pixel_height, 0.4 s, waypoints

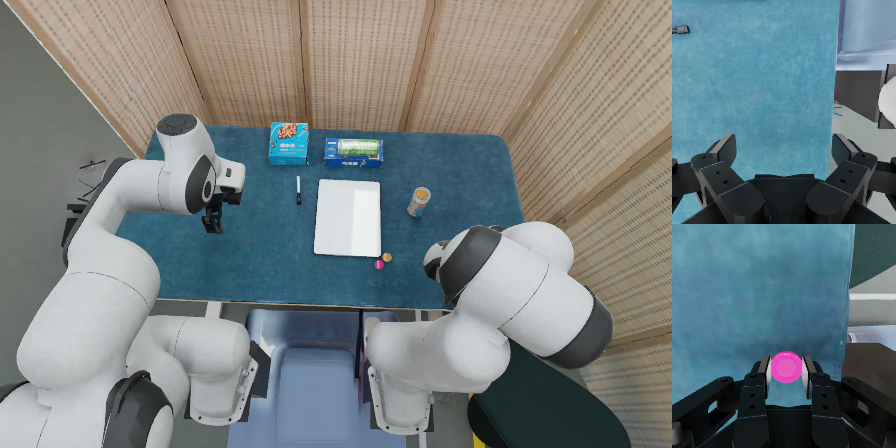R 397 1075 365, 0 100 0, -6 0 -100, 28. L -270 824 456, 0 100 -1, -4 -1 -100, 85. Camera 1124, 2 88 47, 100 -2 0

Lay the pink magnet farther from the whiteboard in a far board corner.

R416249054500500500472
